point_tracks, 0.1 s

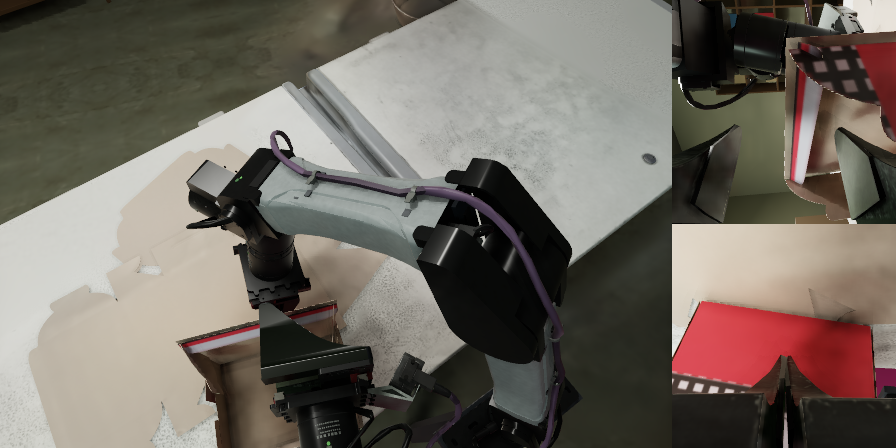R -84 135 616, -11 64 76, 95 -17 28, 0. L -62 114 469, -18 -82 54, 2 54 84, 78. Camera 685, 0 -46 -89
0: (277.1, 272.6, 0.525)
1: (269.9, 320.5, 0.614)
2: (283.7, 317.2, 0.619)
10: (293.3, 451.1, 0.405)
11: (284.1, 342.9, 0.510)
12: (272.3, 312.1, 0.428)

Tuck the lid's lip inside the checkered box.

0: (277.2, 272.8, 0.525)
1: (270.0, 320.8, 0.614)
2: (283.8, 317.5, 0.619)
10: (293.3, 452.2, 0.393)
11: (283.1, 338.9, 0.496)
12: (272.0, 309.2, 0.413)
